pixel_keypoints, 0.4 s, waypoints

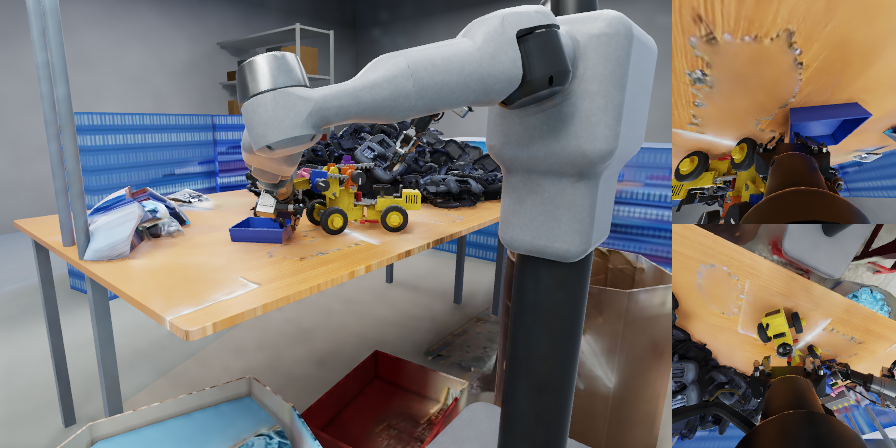R 158 -154 1205, -46 80 37, -37 21 -90, 63. L -121 17 1145, 4 51 86, -98 -14 13, 18. Camera 295, 0 -97 -23

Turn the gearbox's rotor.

R579360500560415503553420497 L447469492445505493462508492
